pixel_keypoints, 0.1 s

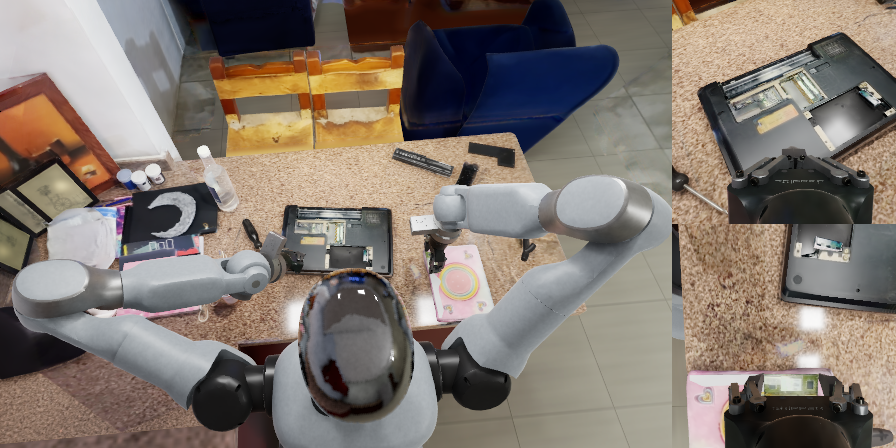R 262 108 1158, -1 48 87, -7 -87 48, 67. L -92 89 1167, 35 -7 94, 84 46 -28, 0. Camera 1139, -2 -49 -87

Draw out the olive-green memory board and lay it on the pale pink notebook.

R617541499609579508606558491 L449555500471548500465543500
